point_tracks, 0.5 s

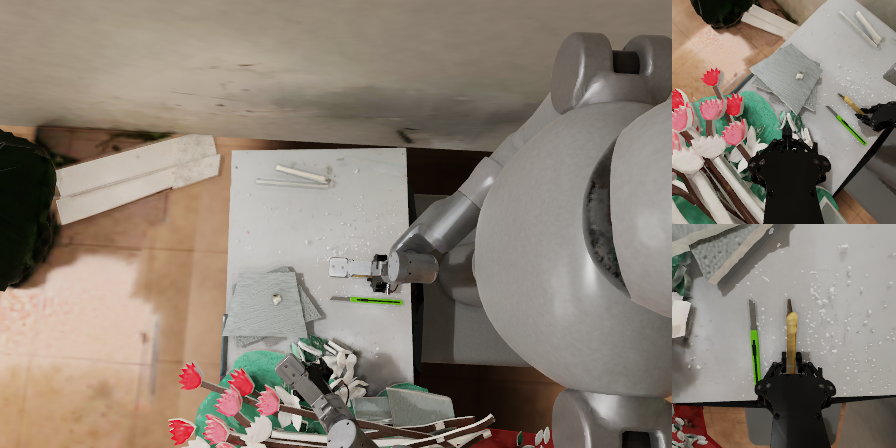R 89 123 1265, -25 14 96, 6 -99 16, 17. L -67 303 1099, -39 -29 88, 74 -67 11, 0. Camera 1283, 0 -15 -99
0: (389.8, 271.9, 1.150)
1: (372.2, 282.2, 1.262)
2: (372.9, 266.8, 1.268)
10: (325.1, 400.8, 0.994)
11: (307.7, 364.2, 1.100)
12: (300.6, 370.8, 1.098)

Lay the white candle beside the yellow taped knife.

0: (387.5, 266.5, 1.123)
1: (369.6, 280.7, 1.234)
2: (370.6, 258.5, 1.242)
10: (325.2, 400.9, 0.994)
11: (307.7, 364.3, 1.100)
12: (300.7, 370.9, 1.098)
